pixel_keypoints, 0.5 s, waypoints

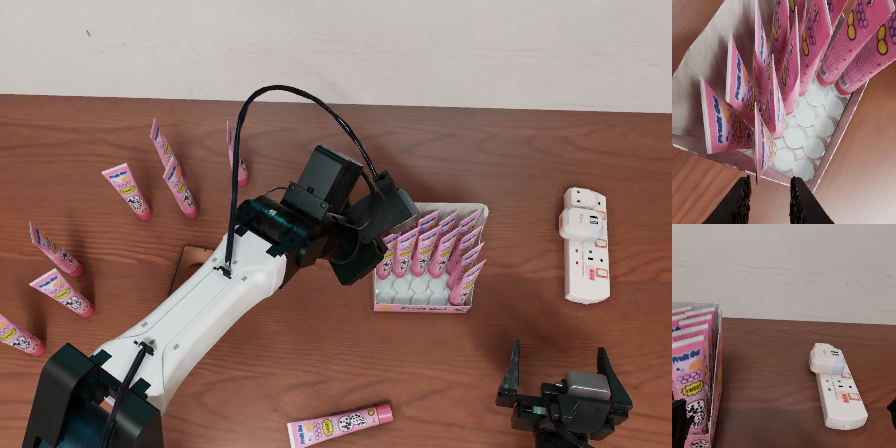R 272 161 680, 16 -86 49, 98 7 -20, 96. L 56 29 778, 56 14 82, 44 79 -43, 17. Camera 878, 0 -44 -90

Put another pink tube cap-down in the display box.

R724849500671688500770704500 L422515430491539441470491446
